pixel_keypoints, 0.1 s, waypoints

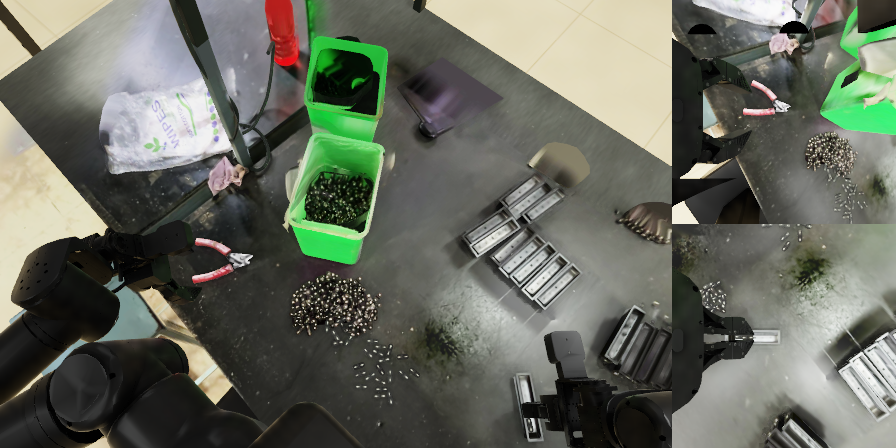R 383 358 882, 0 36 93, 100 -5 2, 8. L -293 97 927, 23 18 96, 29 93 -25, 74. Camera 991, 0 -36 -93

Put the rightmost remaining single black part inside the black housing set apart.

R725779506691778505701776505 L320562499361606499352536500
